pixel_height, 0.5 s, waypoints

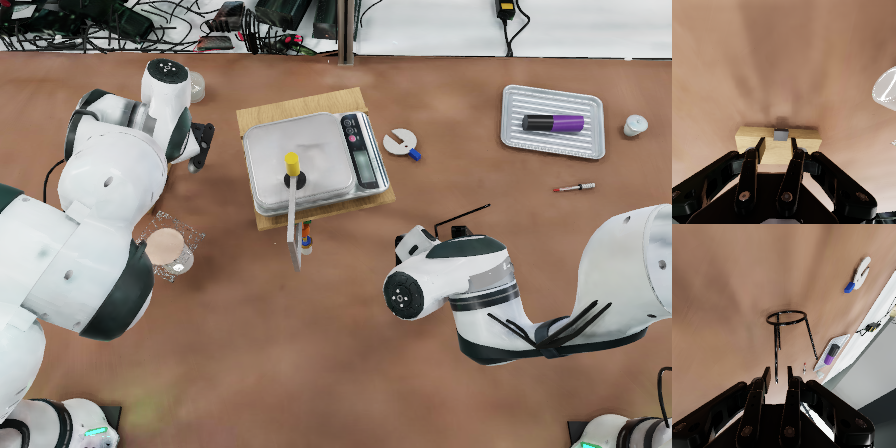R 269 905 347, 51 73 45, -5 -50 87, 30. L -425 968 583, -36 93 -3, -9 -7 -99, 45. Camera 1023, -1 91 42, 100 1 0

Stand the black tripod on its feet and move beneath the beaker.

R473255081497501503499 L142166108473465464492
